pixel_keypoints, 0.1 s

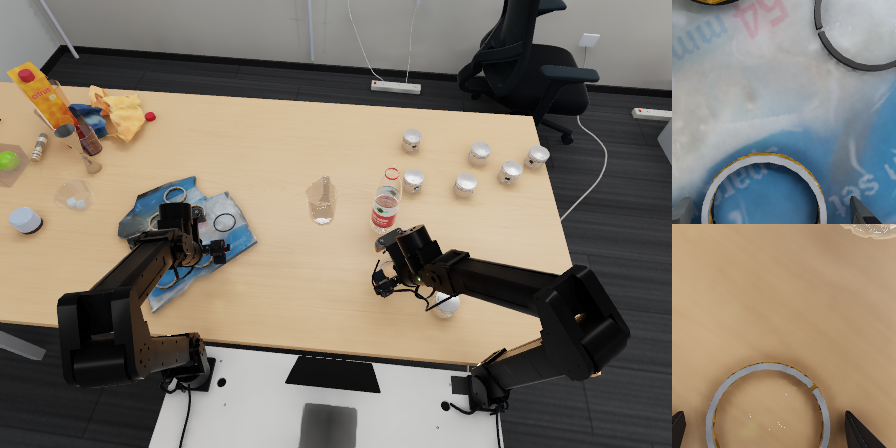R 139 115 942, -27 9 96, 85 -44 29, 73. L -330 78 946, -6 13 99, 99 -11 8, 72. Camera 867, 1 -54 -84

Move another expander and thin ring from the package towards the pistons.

R580574501543584503571559500 L350545501386545501345553500
